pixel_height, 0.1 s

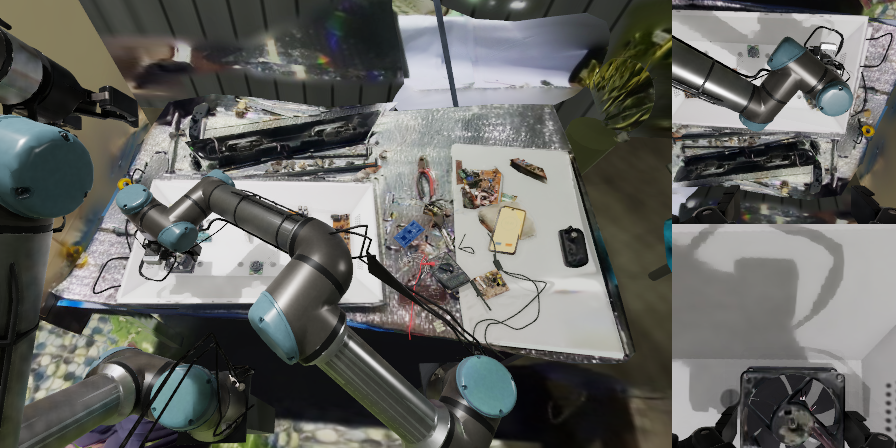R -467 974 481, -1 100 0, -100 -1 3, 87. L -371 409 448, 0 87 49, -100 2 -4, 88. Camera 1002, 0 85 53, 100 0 0

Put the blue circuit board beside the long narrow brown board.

R174249086500500501497 L109123593
